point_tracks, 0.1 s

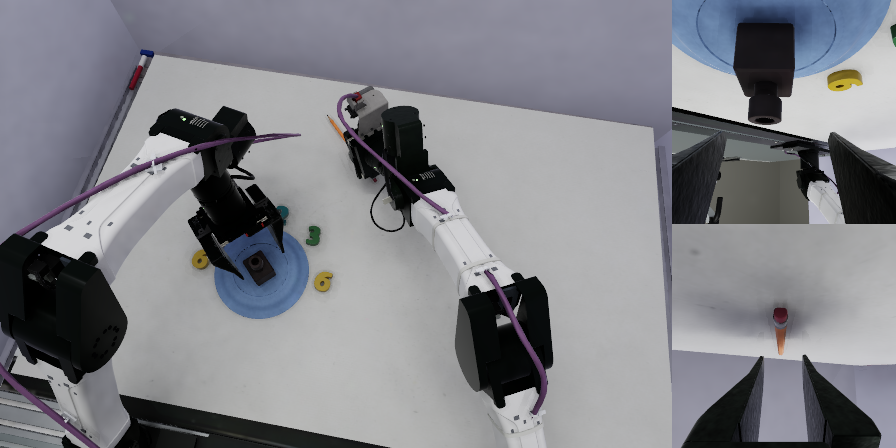R 44 -147 856, -46 -49 74, -84 51 -19, 31. L -130 55 714, 20 60 78, 82 -54 20, 75. Camera 779, 0 -36 -93
0: (391.6, 174.3, 0.766)
1: (368.5, 144.2, 0.860)
2: (347.4, 156.3, 0.851)
10: (229.4, 212.2, 0.621)
11: (281.9, 241.5, 0.723)
12: (232.9, 273.1, 0.704)

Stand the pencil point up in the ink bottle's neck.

0: (390.5, 176.1, 0.780)
1: (367.6, 145.4, 0.872)
2: (346.7, 157.1, 0.862)
10: (216.2, 209.9, 0.583)
11: (272.1, 239.5, 0.689)
12: (220.1, 272.7, 0.669)
